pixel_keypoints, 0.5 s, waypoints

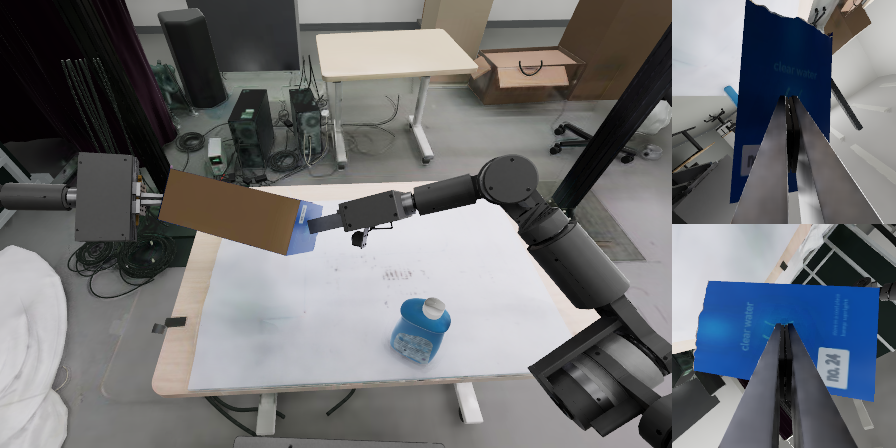R -35 3 571, -91 21 35, -34 6 -94, 0. L -304 -46 620, 96 0 28, -2 -100 8, 0. Base. Head 2 48. Camera 655, 0 -67 -75

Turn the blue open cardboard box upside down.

R549480517486503509481498511 L277466499349461506347474494 B500500502
